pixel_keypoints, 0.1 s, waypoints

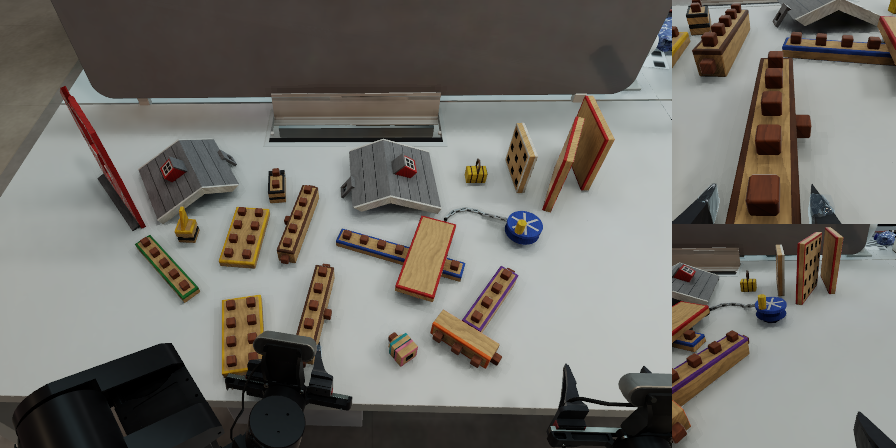R 321 180 586, 4 -65 76, 100 2 -3, 88. L -50 184 725, 20 -56 80, 98 13 -15, 45. Camera 701, -3 -64 -77

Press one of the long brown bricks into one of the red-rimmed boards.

L444786508488687508449676507
